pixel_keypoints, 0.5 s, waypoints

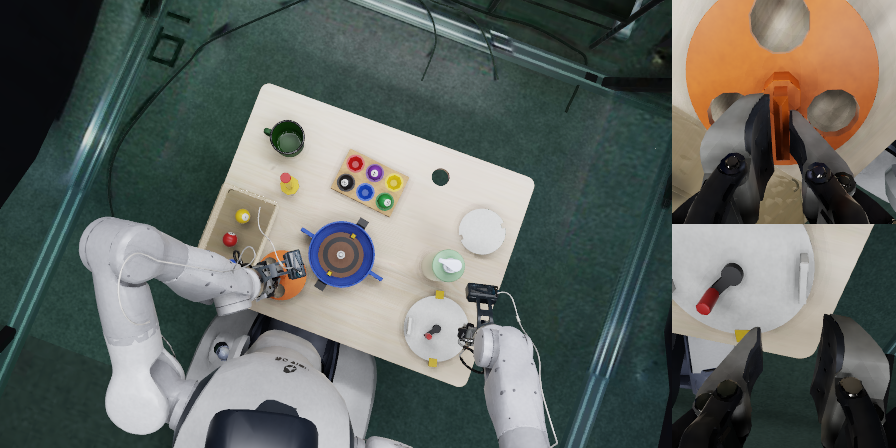R 329 257 1368, 0 2 100, 99 12 0, 29. L -154 136 1463, 32 -3 95, 29 95 -7, 8. Camera 1535, 0 -8 -100

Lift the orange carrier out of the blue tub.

R642658456618638460642642460 L422588511443584511441574510
